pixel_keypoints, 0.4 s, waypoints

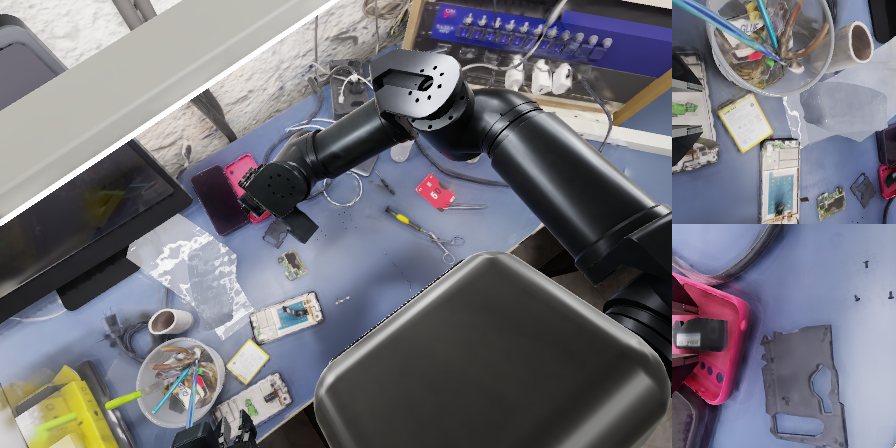R -190 -64 882, -34 -3 94, -63 75 -21, 31. L -172 342 648, -18 -24 95, 94 -33 9, 26. Camera 853, 0 -27 -96

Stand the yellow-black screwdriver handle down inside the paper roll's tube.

R432449454429442460416464461 L394878500412792500388806500
